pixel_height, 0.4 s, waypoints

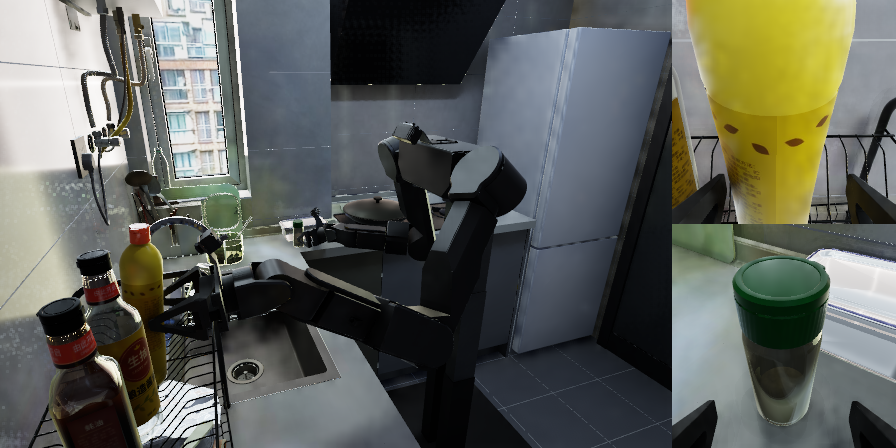R -121 598 1486, -75 34 57, 61 0 79, 72. L -256 318 502, -95 11 -30, -30 0 95, 68. Base. Camera 649, 0 34 94, 100 0 0

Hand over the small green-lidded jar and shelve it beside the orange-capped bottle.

R300239033500501499497 L178303339499500502501 B500500500
